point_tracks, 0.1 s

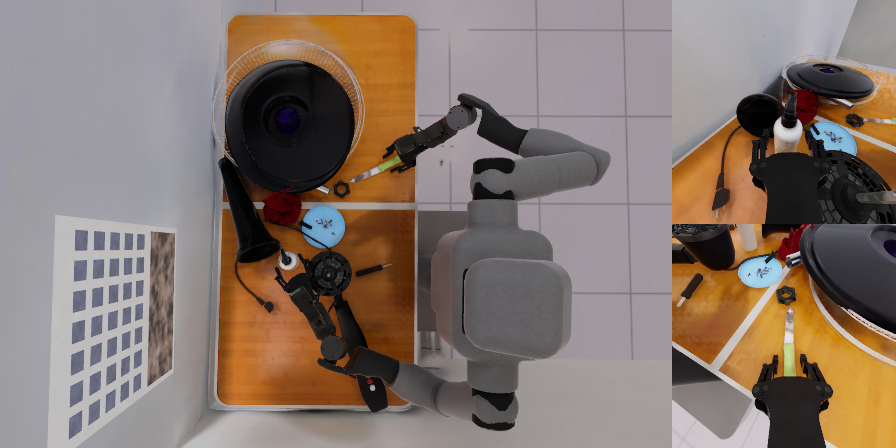R 163 -182 1392, -66 37 66, -46 -88 4, 41. L -128 111 1293, -48 -80 36, 86 -51 2, 66. Camera 1407, 0 -5 -100
0: (422.1, 143.0, 1.313)
1: (395.5, 171.6, 1.391)
2: (386.0, 153.6, 1.393)
10: (309.5, 301.5, 1.249)
11: (303.0, 256.3, 1.294)
12: (276.0, 272.2, 1.292)

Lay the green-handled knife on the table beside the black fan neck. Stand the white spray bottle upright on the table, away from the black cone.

0: (420.3, 144.1, 1.325)
1: (391.0, 166.8, 1.403)
2: (387.8, 161.0, 1.404)
10: (306.6, 297.9, 1.252)
11: (294.9, 256.4, 1.297)
12: (280.5, 264.4, 1.296)
